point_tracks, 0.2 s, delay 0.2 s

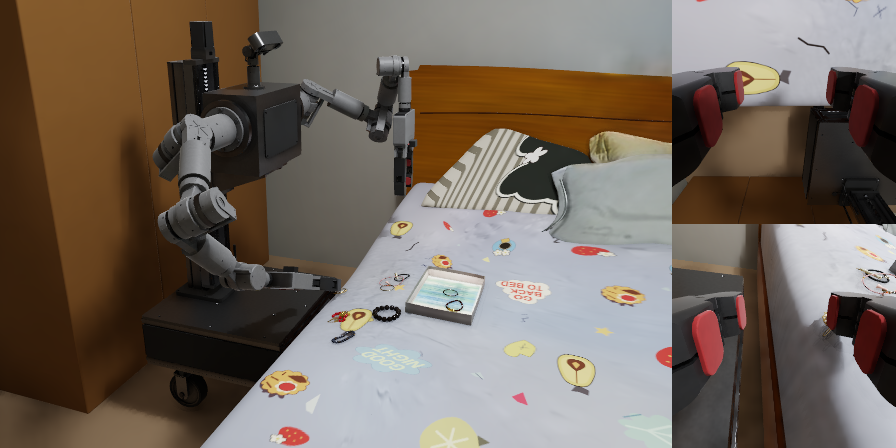R -53 198 1925, 51 14 85, 86 -2 -51, 106. L 257 -139 2244, 3 95 31, -35 29 -89, 106. Base. Camera 1391, 0 -94 -34
0: (299.0, 282.7, 1.823)
1: (303.7, 284.0, 1.957)
2: (336.4, 285.4, 1.892)
10: (404.0, 156.2, 2.208)
11: (399.4, 191.5, 2.188)
12: (407.8, 183.5, 2.300)
base: (0.000, 0.000, 0.000)

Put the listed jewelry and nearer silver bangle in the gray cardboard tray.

0: (297.7, 283.2, 1.824)
1: (302.3, 284.5, 1.959)
2: (334.9, 286.4, 1.894)
10: (404.0, 156.2, 2.208)
11: (399.4, 191.5, 2.189)
12: (407.8, 183.5, 2.300)
